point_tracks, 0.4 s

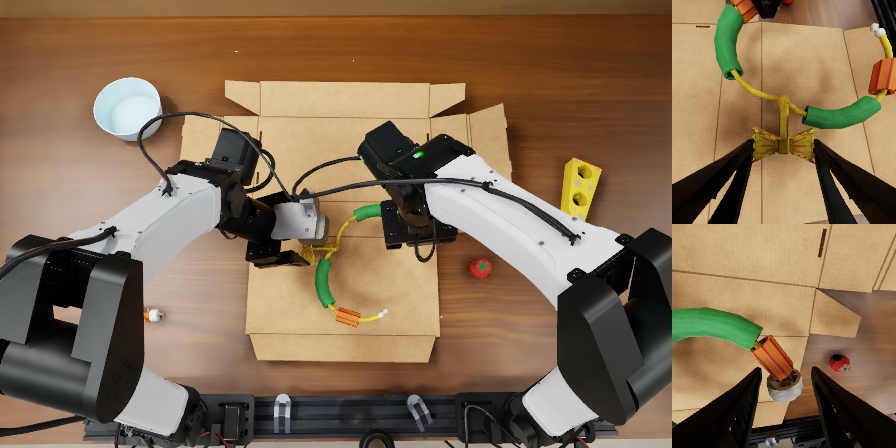R 129 16 739, 15 28 95, 99 -12 -12, 52. L -53 32 751, 60 33 73, -7 93 -36, 61. Camera 788, 0 -30 -95
0: (418.6, 211.0, 0.626)
1: (394.6, 237.0, 0.744)
2: (440.1, 231.7, 0.735)
10: (248.4, 218.9, 0.663)
11: (300.8, 268.1, 0.736)
12: (305.5, 220.7, 0.765)

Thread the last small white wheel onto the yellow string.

0: (448.5, 211.7, 0.561)
1: (416.7, 232.7, 0.682)
2: (467.2, 228.4, 0.672)
10: (248.4, 218.9, 0.663)
11: (301.0, 264.8, 0.738)
12: (305.0, 223.7, 0.763)
